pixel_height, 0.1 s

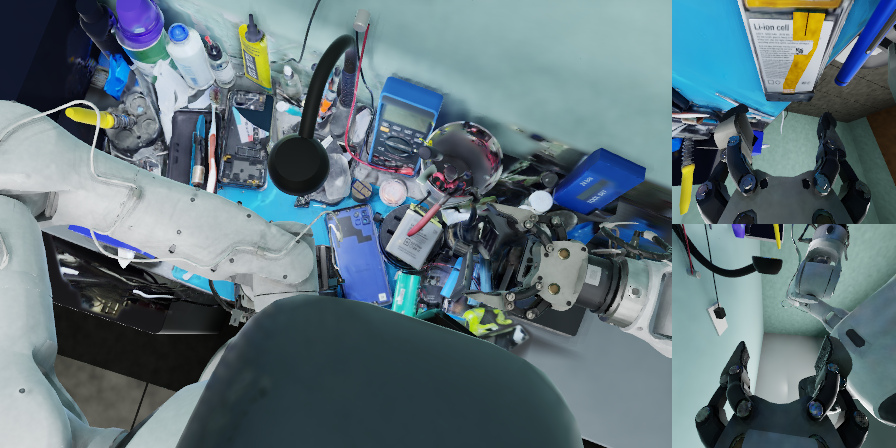R 156 674 93, -95 5 30, -29 12 -95, 96. L -144 952 72, -33 94 -2, 9 1 -100, 87. Camera 1004, 0 98 18, 100 0 0

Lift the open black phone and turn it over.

R476249330500500500501 L243290049499501501501
